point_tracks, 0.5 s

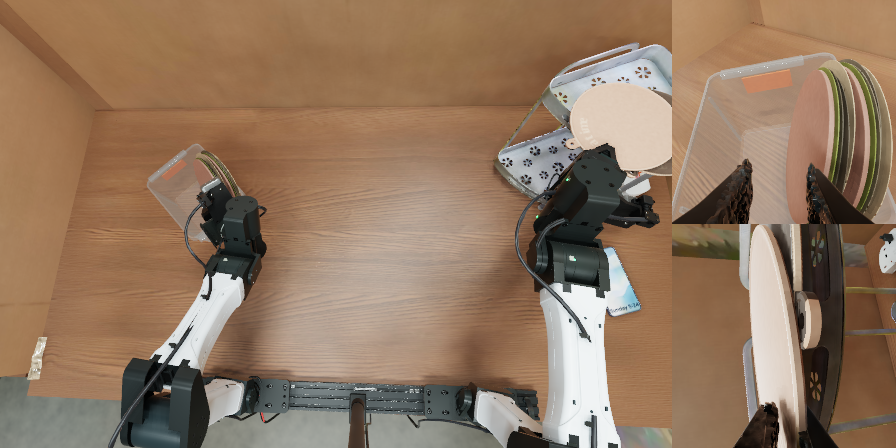R 436 -112 610, 65 -64 41, -6 50 87, 10. L -273 -47 827, -60 -53 61, 78 -56 28, 27. Camera 945, -6 -27 -96
0: (573.6, 200.5, 0.561)
1: (608.0, 149.6, 0.597)
2: (595.7, 161.5, 0.623)
10: (236.5, 232.2, 0.755)
11: (222.3, 197.3, 0.834)
12: (203.9, 208.8, 0.821)

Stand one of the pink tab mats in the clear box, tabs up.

0: (576.4, 199.0, 0.555)
1: (609.7, 149.3, 0.594)
2: (601.3, 157.4, 0.611)
10: (236.7, 232.3, 0.755)
11: (222.3, 197.5, 0.834)
12: (204.1, 208.8, 0.821)
